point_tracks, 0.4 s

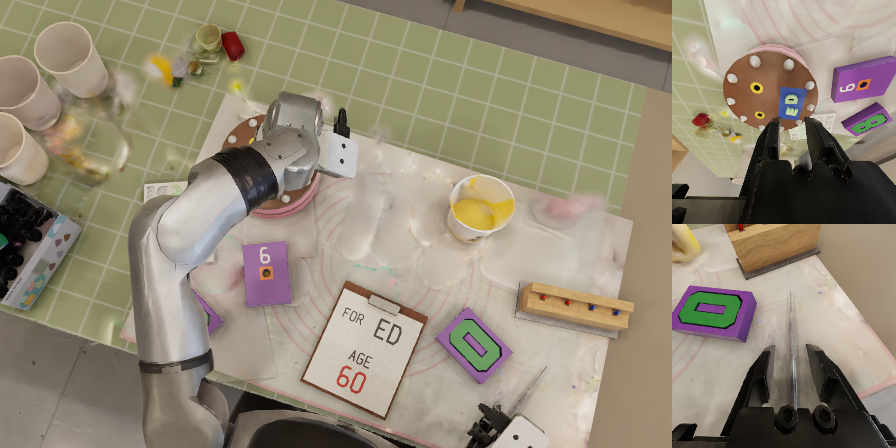R 226 256 874, 45 -39 80, 79 60 -15, 34. L -83 -72 866, -23 23 95, -14 95 -27, 25. Camera 924, 0 -25 -97
0: (484.2, 485.2, 0.778)
1: (492.5, 407.0, 0.878)
2: (527.1, 434.0, 0.870)
10: (286.6, 135.1, 0.753)
11: (268.6, 184.5, 0.860)
12: (274.3, 152.1, 0.872)

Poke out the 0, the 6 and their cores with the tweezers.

0: (484.8, 482.8, 0.784)
1: (493.1, 405.0, 0.884)
2: (527.1, 431.5, 0.876)
10: (286.5, 135.3, 0.753)
11: (268.5, 184.7, 0.861)
12: (274.2, 152.2, 0.872)
